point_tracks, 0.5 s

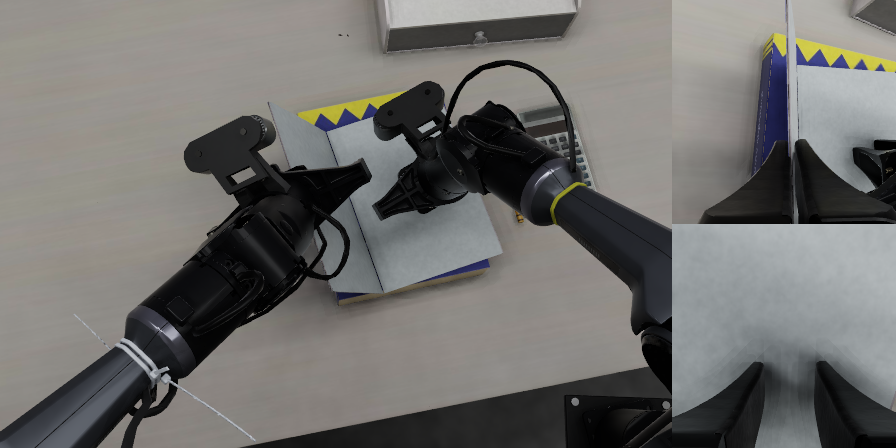R 107 -48 868, -10 9 99, 86 -50 13, 27. L -35 -40 753, 14 -31 94, 88 -39 -26, 4. Camera 892, 0 -25 -97
0: (453.5, 166.1, 0.749)
1: (410.0, 193.0, 0.865)
2: (443.8, 173.4, 0.871)
10: (275.6, 221.1, 0.640)
11: (311.6, 180.1, 0.750)
12: (291.3, 189.5, 0.756)

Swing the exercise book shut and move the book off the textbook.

0: (454.8, 165.1, 0.747)
1: (410.5, 192.9, 0.863)
2: (445.3, 172.7, 0.869)
10: (274.6, 222.6, 0.642)
11: (308.0, 183.0, 0.752)
12: (290.8, 190.8, 0.757)
